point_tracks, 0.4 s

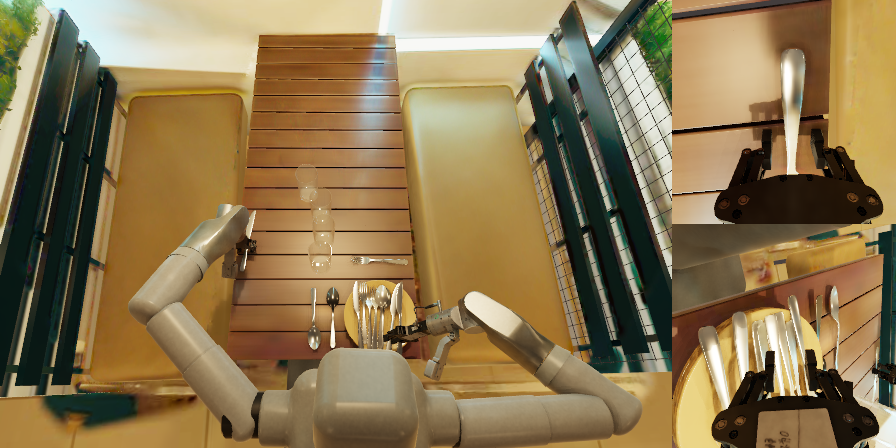R 160 330 1080, -71 43 56, -71 -39 -59, 26. L -307 84 1281, -1 38 92, -99 -10 3, 34. Camera 1231, 1 -39 -92
0: (427.1, 327.6, 1.012)
1: (396.7, 340.7, 1.093)
2: (386.8, 337.2, 1.066)
10: (237.6, 236.3, 1.171)
11: (237.9, 248.0, 1.282)
12: (253.6, 249.6, 1.281)

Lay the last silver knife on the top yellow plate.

0: (427.1, 327.6, 1.012)
1: (396.7, 340.7, 1.093)
2: (386.7, 337.2, 1.066)
10: (237.8, 235.8, 1.171)
11: (237.9, 247.7, 1.282)
12: (253.7, 249.3, 1.281)
